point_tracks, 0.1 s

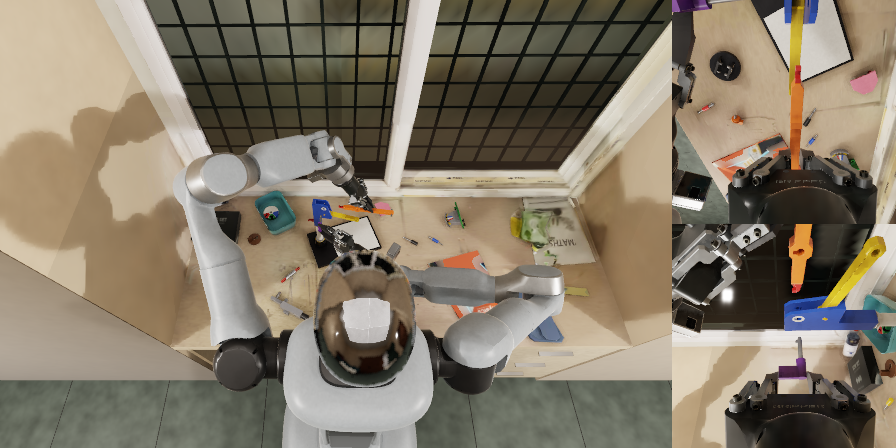R -45 14 1175, -79 -52 33, 2 52 85, 33. L 114 -46 1209, 51 49 70, 14 -85 50, 12. Camera 1309, -2 -50 -86
0: (352.6, 249.5, 1.136)
1: (321.1, 224.1, 1.152)
2: (322.0, 232.8, 1.198)
10: (353.4, 188.4, 1.125)
11: (372.0, 205.4, 1.217)
12: (371.1, 213.6, 1.202)

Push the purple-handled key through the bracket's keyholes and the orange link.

0: (353.2, 248.1, 1.138)
1: (322.1, 225.6, 1.170)
2: (322.5, 228.8, 1.187)
10: (351.2, 189.4, 1.132)
11: (369.9, 207.8, 1.220)
12: (369.3, 213.0, 1.210)
